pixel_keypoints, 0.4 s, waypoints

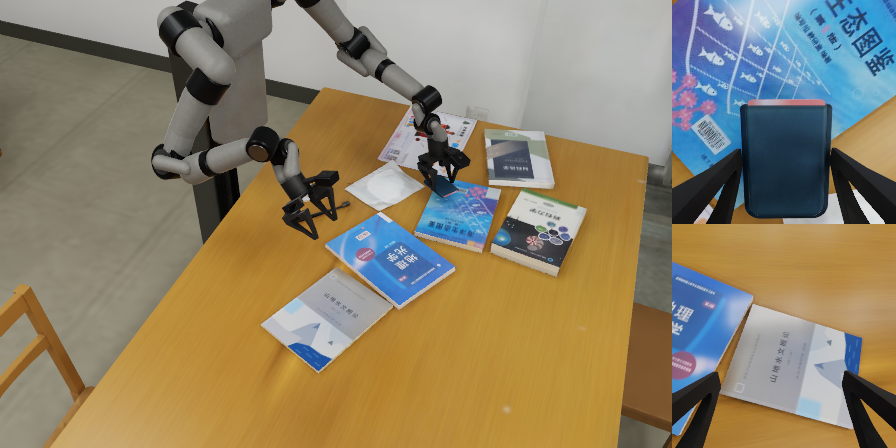R -29 3 1617, 56 81 15, -47 46 -75, 89. L 298 -115 1968, 16 88 44, -85 35 -40, 64. Base. Camera 1325, 0 -73 -68

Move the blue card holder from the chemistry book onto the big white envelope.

R458439500499486500476519500 L592329556588392558606381554 B500500500
